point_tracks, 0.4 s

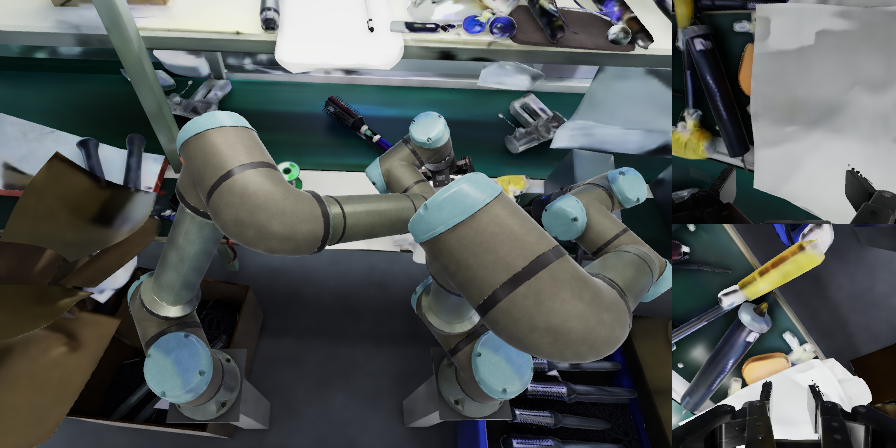R 438 2 1034, -34 23 91, -61 68 -40, 32. L 299 -119 1099, 36 24 90, -93 17 33, 88. Camera 1016, 1 -51 -86
0: (544.9, 212.5, 0.925)
1: (511.2, 217.9, 1.045)
2: (502.5, 231.7, 1.024)
10: (440.3, 163.8, 0.991)
11: (426.1, 184.3, 1.116)
12: (466.4, 176.1, 1.081)

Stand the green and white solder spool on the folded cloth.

0: (544.9, 212.5, 0.925)
1: (511.2, 218.0, 1.045)
2: (502.5, 231.6, 1.024)
10: (384.1, 151.8, 1.021)
11: (373.2, 167.1, 1.150)
12: (411.3, 163.7, 1.118)
